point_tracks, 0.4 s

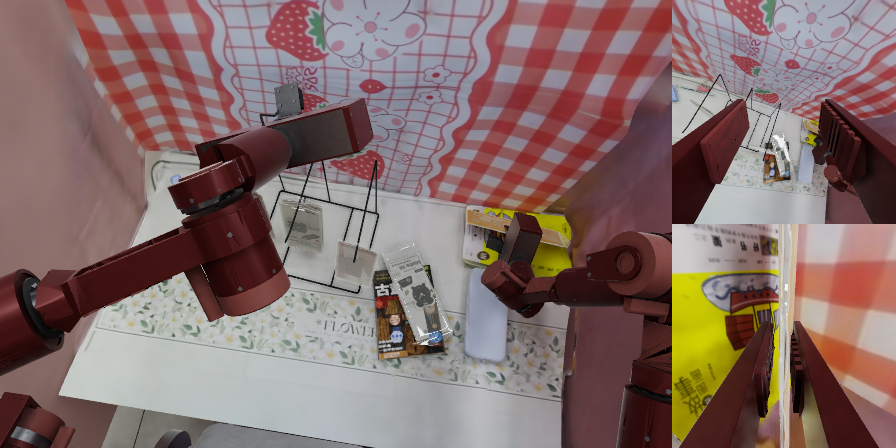R 392 20 1163, 18 -41 90, 16 -89 -43, 9. L -23 -122 633, 23 -32 92, 94 -18 -30, 48. Camera 1146, 0 -41 -91
0: (515.8, 257.3, 1.055)
1: (506.5, 238.2, 1.169)
2: (510.5, 227.1, 1.156)
10: (286.6, 141.8, 0.522)
11: (343.6, 118.8, 0.622)
12: (292.6, 131.6, 0.643)

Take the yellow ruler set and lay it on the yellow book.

0: (514.5, 259.1, 1.065)
1: (503.3, 245.9, 1.185)
2: (511.4, 223.1, 1.159)
10: (286.5, 142.0, 0.522)
11: (343.5, 118.8, 0.623)
12: (292.6, 131.6, 0.643)
